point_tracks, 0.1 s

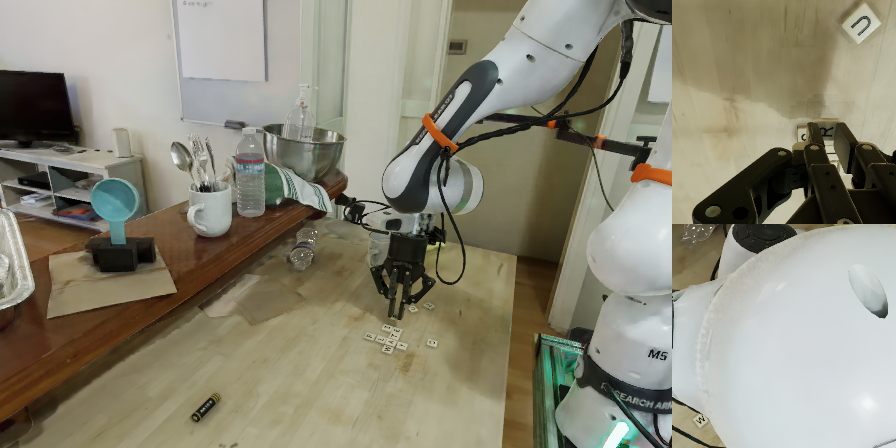R 123 180 851, -14 98 16, 90 20 -38, 17. Camera 518, 5 -92 -38
0: (406.3, 255.4, 0.832)
1: (387.6, 309.4, 0.858)
2: (404.9, 314.4, 0.844)

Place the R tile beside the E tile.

0: (410.6, 258.7, 0.835)
1: (395.8, 313.6, 0.859)
2: (405.3, 316.3, 0.852)
